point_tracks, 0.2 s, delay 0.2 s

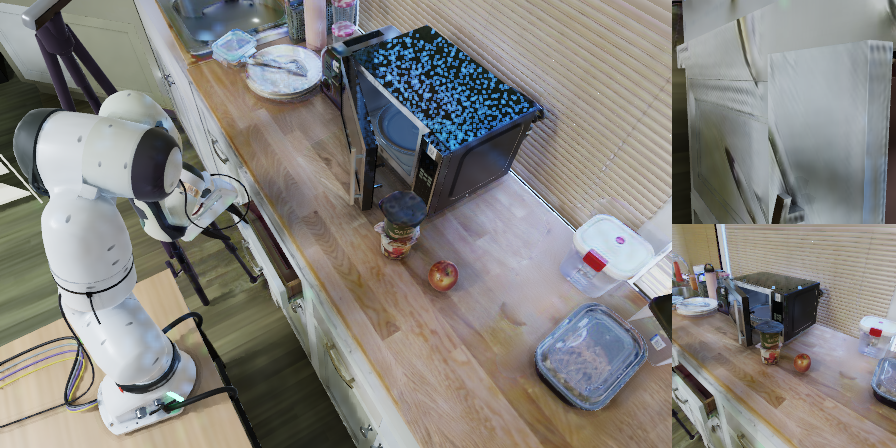R -291 13 1285, 52 40 75, 75 -65 -17, 70. Camera 983, 0 -57 -82
0: (203.7, 210.6, 1.194)
1: (223.8, 238.4, 1.292)
2: (245.8, 218.3, 1.277)

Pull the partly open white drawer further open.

0: (214.5, 205.6, 1.235)
1: (229.1, 235.0, 1.331)
2: (252.4, 216.6, 1.323)
